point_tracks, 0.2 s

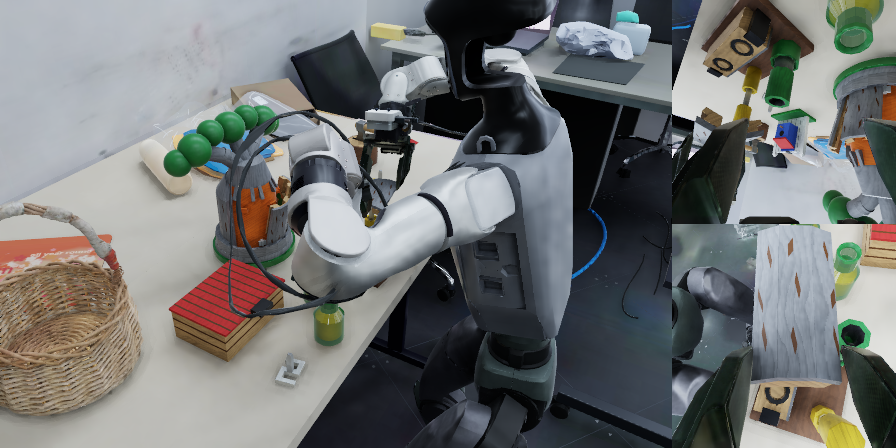R 77 -67 934, -19 96 -22, -93 -11 34, 49. L 1 -5 831, 3 33 94, -97 22 -5, 65. Camera 609, 1 -84 -55
0: (395.4, 116.3, 0.960)
1: (403.1, 184.9, 0.923)
2: (363.0, 181.2, 0.946)
10: (334.0, 188.3, 0.718)
11: (308.2, 226.8, 0.829)
12: (364.8, 214.1, 0.833)

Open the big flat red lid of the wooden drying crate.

0: (395.3, 116.3, 0.960)
1: (390.3, 183.7, 0.930)
2: (375.4, 182.4, 0.938)
10: (324.7, 205.2, 0.716)
11: (294.0, 252.9, 0.813)
12: (339.8, 231.2, 0.835)
